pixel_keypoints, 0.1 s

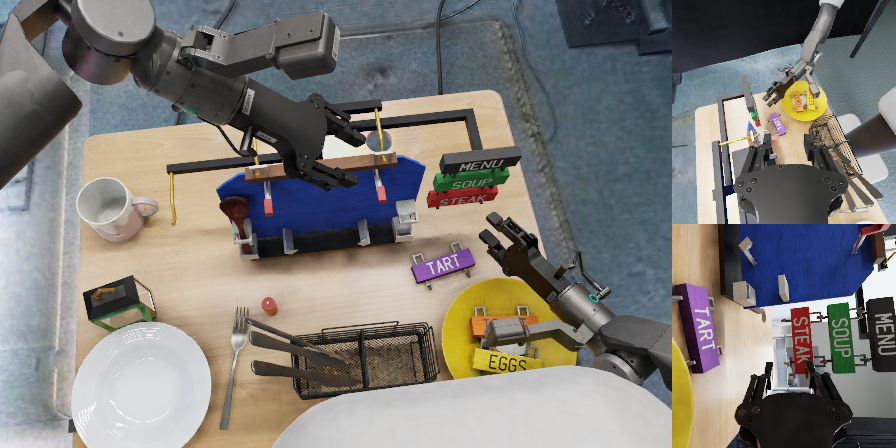R 238 8 851, -60 -68 43, 2 -55 -84, 41. L 15 -70 592, 79 34 51, -16 92 -37, 43. Camera 912, 0 -36 -93

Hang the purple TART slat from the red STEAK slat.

R718588495650533505660491508 L417328500509444498519362501
